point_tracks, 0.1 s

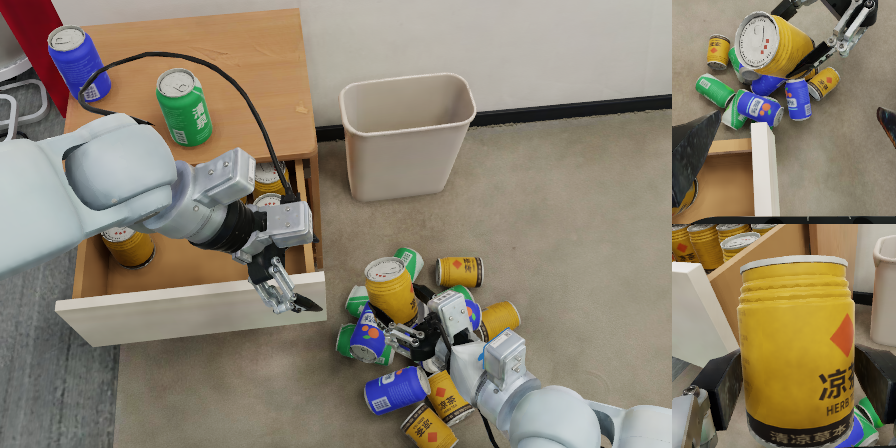R 79 104 871, -55 -44 71, 82 -43 37, 65. L -22 64 762, 60 39 70, 6 85 -52, 96. Camera 1193, 0 -51 -86
0: (446.6, 343.2, 0.786)
1: (366.7, 309.8, 0.855)
2: (412.8, 281.9, 0.887)
10: (253.0, 239.9, 0.678)
11: (320.8, 317.1, 0.732)
12: (316.5, 235.3, 0.793)

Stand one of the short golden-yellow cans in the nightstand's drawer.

0: (448.0, 329.6, 0.783)
1: (375.9, 291.6, 0.854)
2: (398.4, 274.5, 0.870)
10: (269.4, 210.4, 0.685)
11: (328.5, 294.5, 0.738)
12: (329.7, 215.6, 0.800)
